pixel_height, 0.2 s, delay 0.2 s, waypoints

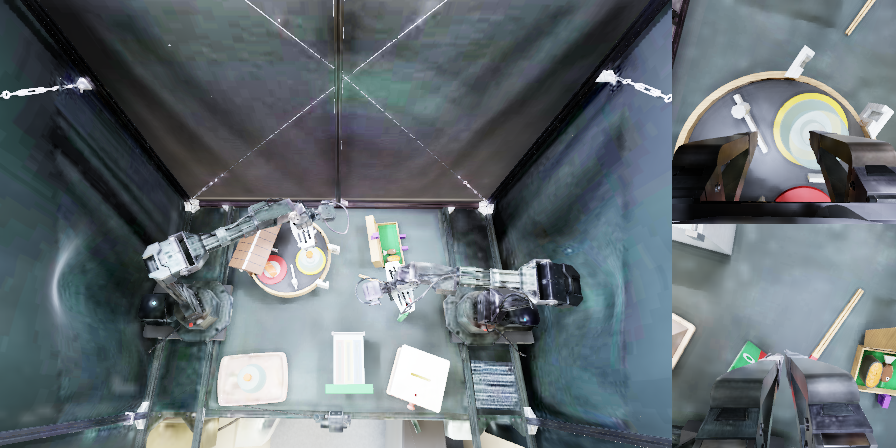R 163 1063 248, -17 98 -2, -24 -2 97, 0. L -91 1057 435, 22 98 3, 31 -4 -95, 44. Camera 1245, 0 91 42, 100 0 0

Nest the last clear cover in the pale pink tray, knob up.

R388284182498495502500 L309246192505517490501
